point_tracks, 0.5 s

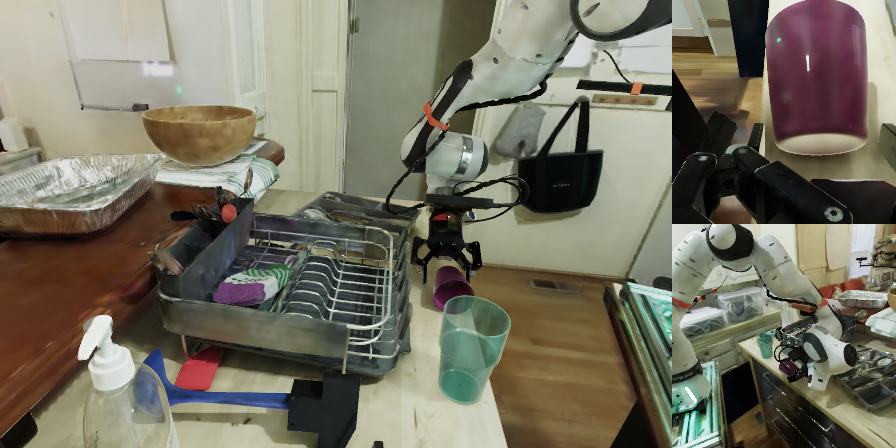R 230 130 779, -12 90 -42, -99 -8 11, 80. Camera 465, 3 -90 -44
0: (445.2, 233.9, 0.829)
1: (469.8, 288.3, 0.774)
2: (421.1, 283.5, 0.784)

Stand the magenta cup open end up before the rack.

0: (446.1, 232.5, 0.826)
1: (470.9, 287.1, 0.771)
2: (422.1, 282.3, 0.781)
